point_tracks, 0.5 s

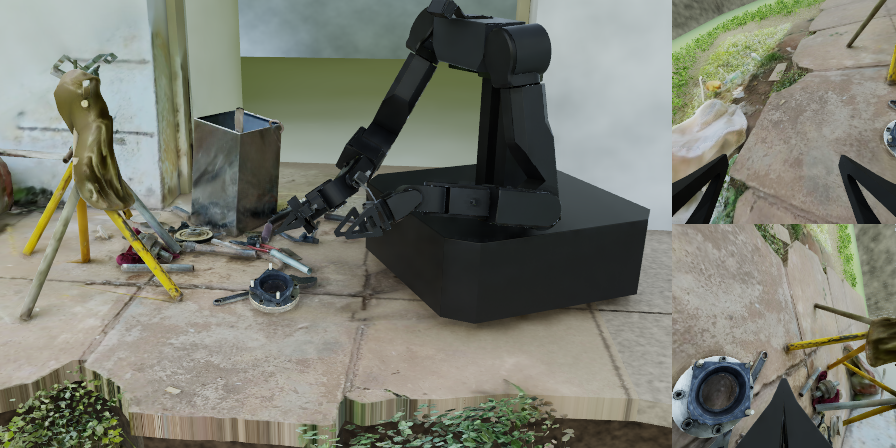R -147 21 1867, -82 56 -6, -56 -83 1, 0. L 19 20 1655, -87 47 -18, -22 -4 98, 99. Camera 878, 0 -94 -34
0: (316.8, 205.8, 1.874)
1: (279.7, 235.8, 1.867)
2: (275.2, 229.2, 1.867)
10: (390.3, 208.0, 1.676)
11: (338.5, 231.8, 1.713)
12: (350.8, 234.4, 1.597)

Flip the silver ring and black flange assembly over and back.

0: (313.9, 202.0, 1.879)
1: (286.5, 243.1, 1.865)
2: (268.7, 222.1, 1.873)
10: (389.3, 207.4, 1.677)
11: (337.6, 231.2, 1.714)
12: (349.8, 233.8, 1.598)
